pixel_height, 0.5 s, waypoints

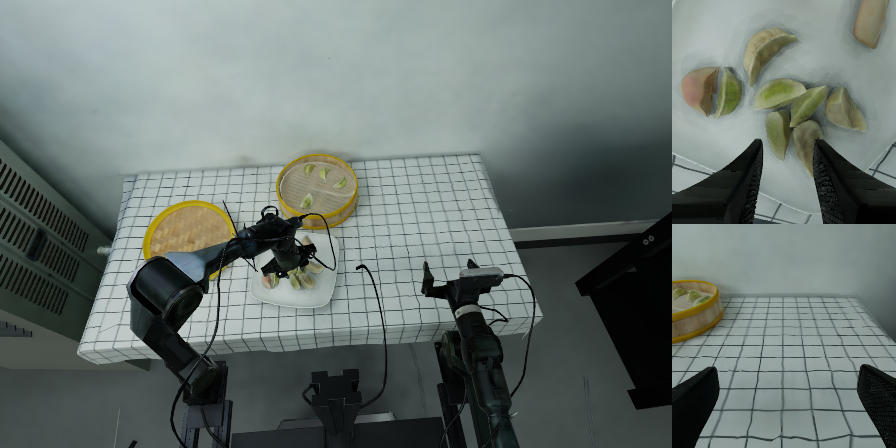R 257 758 376, -5 27 96, 100 -1 6, 99. L -126 839 408, 3 100 6, 90 -6 44, 34. Camera 916, -1 83 55, 100 2 0

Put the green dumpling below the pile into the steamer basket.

R448266158 L292276068497497500499
